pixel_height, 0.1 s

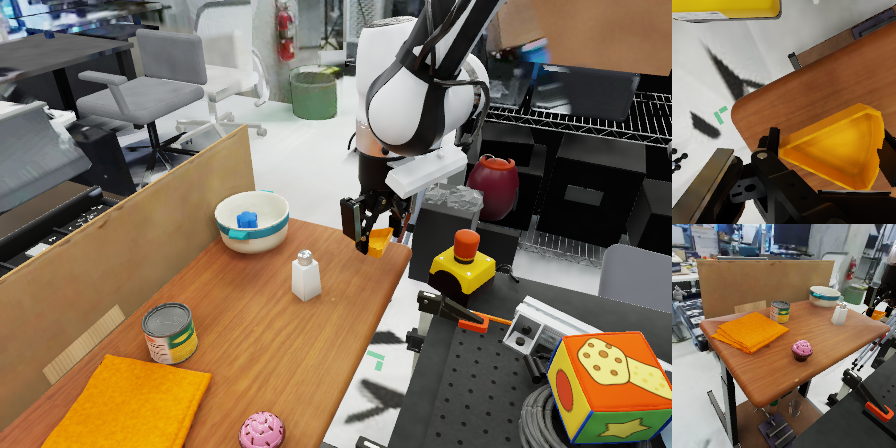R 73 463 655, 0 100 -1, -77 -1 -64, 70. Camera 507, 0 55 84, 100 0 0

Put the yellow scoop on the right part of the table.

R376247023501499499460
